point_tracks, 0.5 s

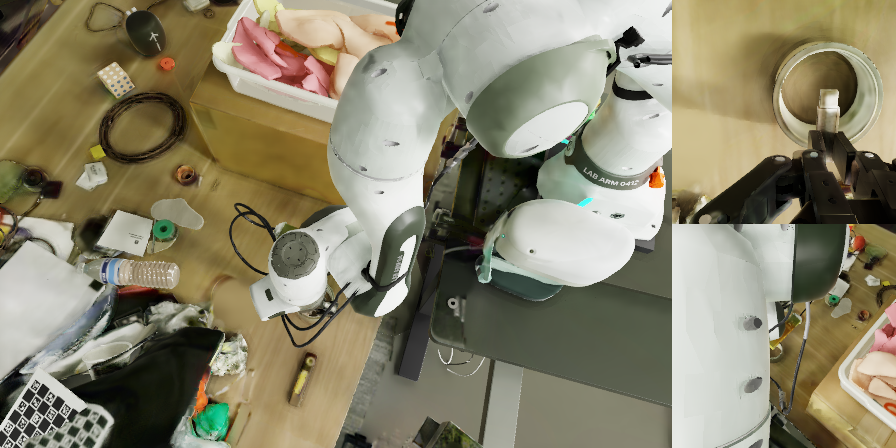R -59 171 967, 1 38 93, 94 32 -14, 14. Camera 1033, 0 -39 -92
0: (303.1, 292.7, 0.856)
1: (299.9, 304.1, 0.969)
2: (315.0, 309.6, 0.964)

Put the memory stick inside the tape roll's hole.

0: (309.2, 285.1, 0.857)
1: (308.1, 298.9, 0.969)
2: (317.2, 302.1, 0.966)
